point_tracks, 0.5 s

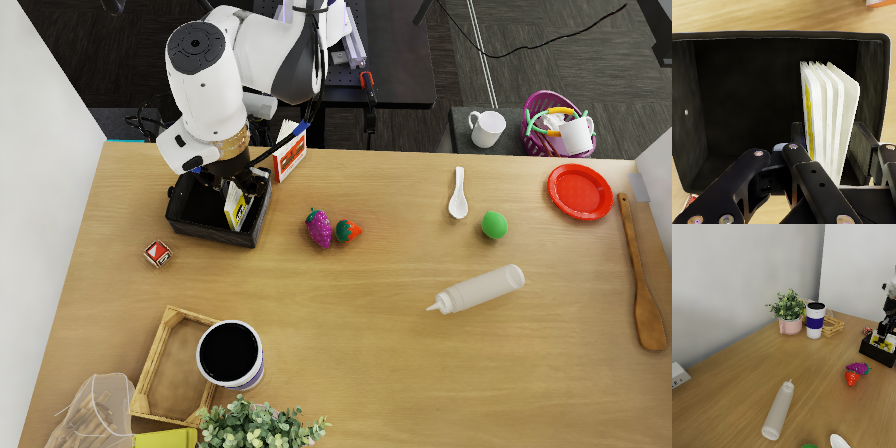R -182 -54 842, -5 45 89, 98 20 -5, 40. Camera 828, 5 -44 -90
0: (226.2, 156.4, 0.736)
1: (220.8, 191.4, 0.844)
2: (252.6, 198.0, 0.841)

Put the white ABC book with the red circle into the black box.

0: (227.0, 159.5, 0.735)
1: (221.9, 193.2, 0.844)
2: (253.6, 199.9, 0.841)
